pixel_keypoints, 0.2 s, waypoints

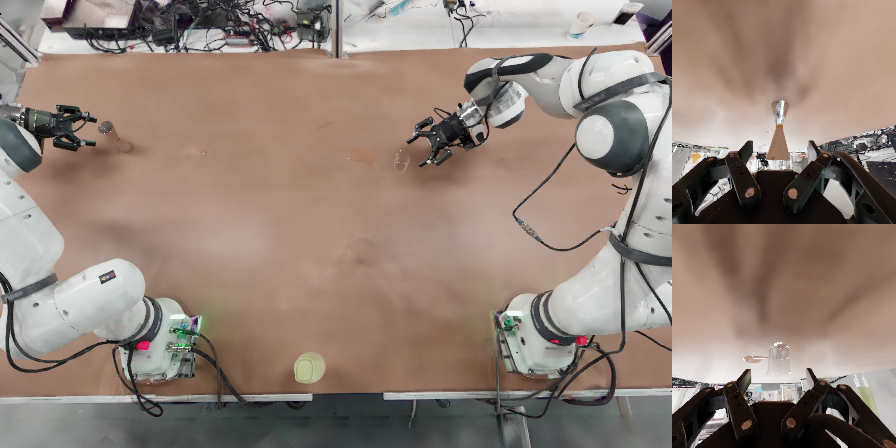R 248 -224 1124, -76 47 45, 35 88 -33, 85. L -766 -296 1120, 80 5 59, -21 -91 35, 85. Camera 1047, 0 -34 -94

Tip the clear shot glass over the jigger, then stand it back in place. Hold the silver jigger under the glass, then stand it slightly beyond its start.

R599375520561387518573426519 L227354516274346514274386516
